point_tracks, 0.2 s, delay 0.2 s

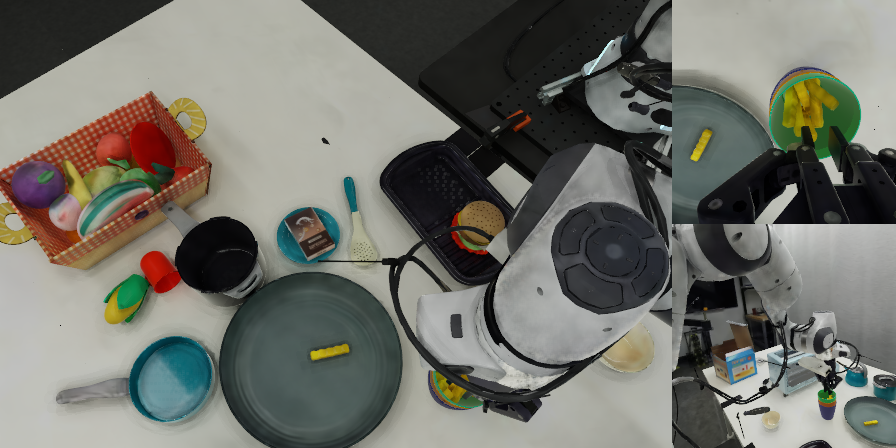R 149 185 616, -5 49 87, 69 65 -32, 20. Camera 756, 1 -45 -89
0: (495.4, 354.5, 0.511)
1: (450.6, 369.4, 0.622)
2: (477.0, 395.0, 0.609)

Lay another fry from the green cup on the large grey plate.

0: (493.2, 352.0, 0.510)
1: (448.6, 366.8, 0.622)
2: (476.4, 391.7, 0.609)
